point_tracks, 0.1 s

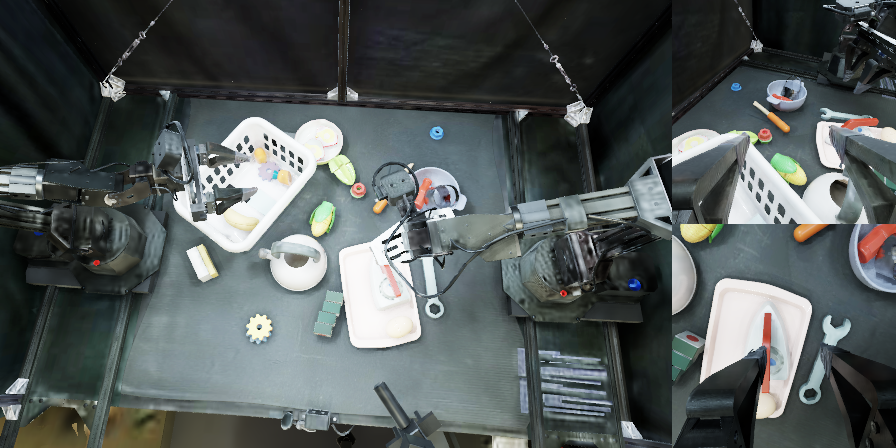R 123 31 818, -10 5 99, 91 -39 11, 41. L -156 -88 772, 96 -15 23, 25 86 -44, 61. Camera 942, 0 -34 -94
0: (419.7, 240.0, 0.699)
1: (386.4, 247.1, 0.815)
2: (415.6, 234.3, 0.822)
10: (177.7, 183.7, 0.744)
11: (252.0, 193.7, 0.754)
12: (244.8, 156.6, 0.790)

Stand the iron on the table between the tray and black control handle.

0: (425.9, 257.0, 0.677)
1: (389.8, 261.3, 0.792)
2: (420.0, 249.3, 0.800)
